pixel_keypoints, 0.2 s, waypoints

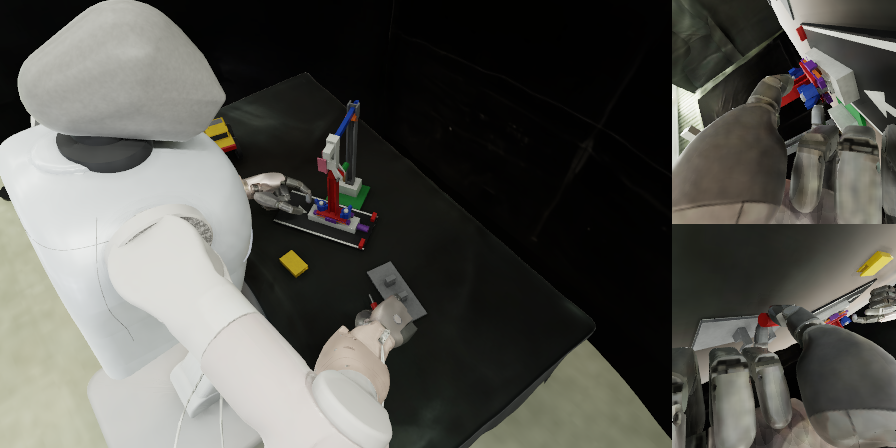R 91 192 1005, -12 14 98, -95 28 -16, 11, tips -40 -87 195, -39 -104 194, -22 -78 97, -3 -80 91, 16 -85 80. L -85 -45 1157, 82 57 2, 37 -56 74, 40, tips -46 73 197, -45 122 197, -25 78 97, -3 80 93, 15 86 83. Camera 950, -1 -61 -79

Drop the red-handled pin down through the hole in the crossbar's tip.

R561587501553586500546594502 L429434500473464502461484498t500501500i500500500m500500500
